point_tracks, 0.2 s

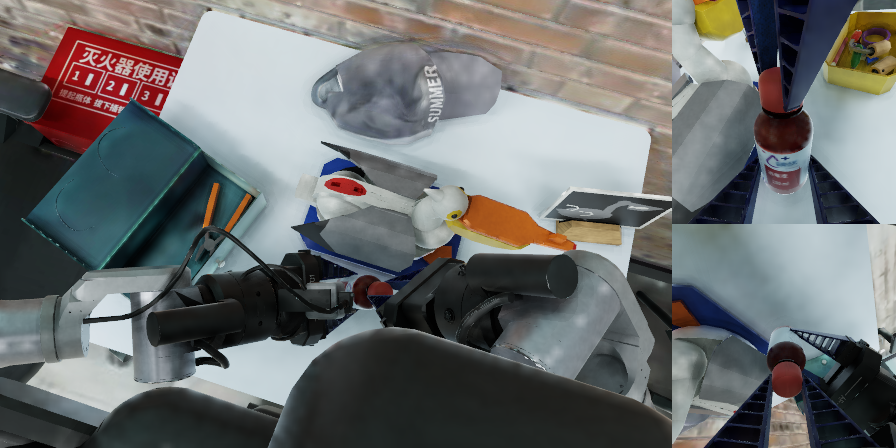R 59 89 727, -43 8 90, -74 55 -40, 29. L 24 96 795, 79 -3 61, 7 100 -4, 45. Camera 872, 0 -26 -97
0: (436.5, 296.3, 0.619)
1: (395.2, 281.8, 0.737)
2: (368.4, 304.5, 0.718)
10: (280.2, 301.4, 0.722)
11: (354.5, 315.0, 0.793)
12: (351.2, 268.6, 0.796)

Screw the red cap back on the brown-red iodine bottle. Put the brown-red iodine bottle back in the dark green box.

0: (437.4, 296.6, 0.619)
1: (399.8, 278.8, 0.740)
2: (365.0, 308.3, 0.715)
10: (280.6, 301.3, 0.722)
11: (354.0, 298.9, 0.794)
12: (353.0, 284.3, 0.794)
